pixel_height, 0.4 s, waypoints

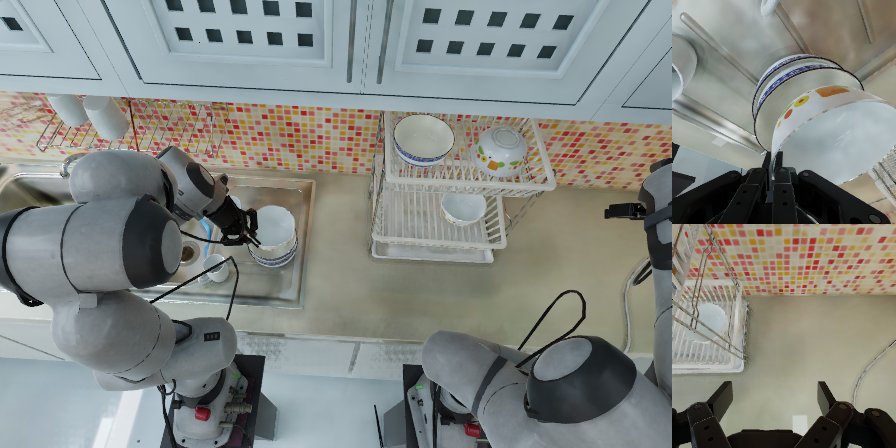R 675 715 470, 3 88 48, 100 0 -6, 88. L -210 973 531, 51 84 -19, 63 -22 74, 7. Camera 1109, 2 85 52, 100 -2 0

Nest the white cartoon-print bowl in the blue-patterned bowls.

R626215394500500500501 L253243140498499503493
